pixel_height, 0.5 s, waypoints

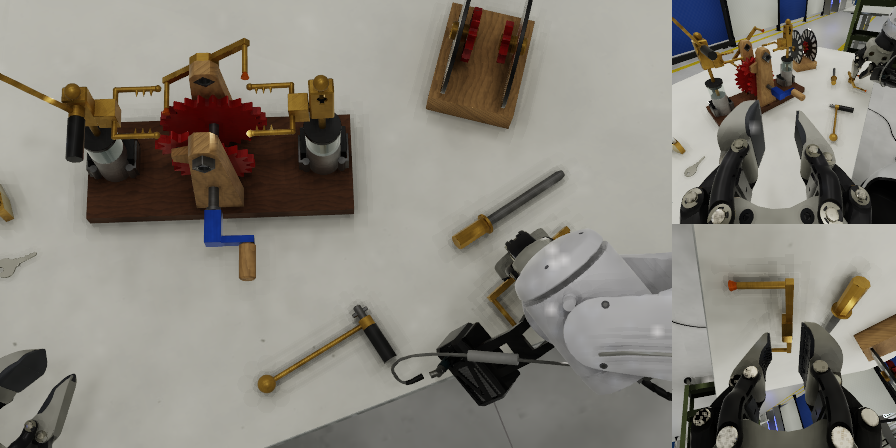R 192 887 245, 2 93 36, -64 -27 72, 25. L -227 756 125, 61 -3 79, 79 0 -61, 29. Camera 925, 0 95 31, 100 0 0

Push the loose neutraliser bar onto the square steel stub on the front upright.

R530270023500500501500 L050373170500500500501
